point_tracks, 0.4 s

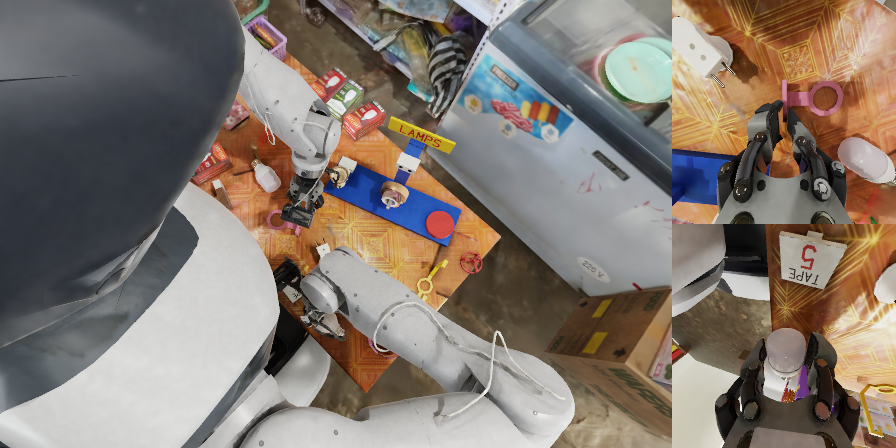R -44 205 836, -18 45 87, 63 -63 46, 56. L -87 -21 927, -16 70 69, -95 -29 8, 5. Camera 925, 1 -28 -96
0: (324.9, 298.6, 0.732)
1: (306.0, 325.2, 0.819)
2: (327.6, 301.0, 0.854)
10: (306.9, 179.0, 0.844)
11: (297.5, 214.4, 0.928)
12: (306.7, 217.3, 0.926)

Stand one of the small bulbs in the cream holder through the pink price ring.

0: (324.8, 298.6, 0.732)
1: (306.9, 324.1, 0.821)
2: (326.6, 302.0, 0.852)
10: (305.3, 173.7, 0.817)
11: (296.9, 211.0, 0.901)
12: (304.5, 213.3, 0.900)
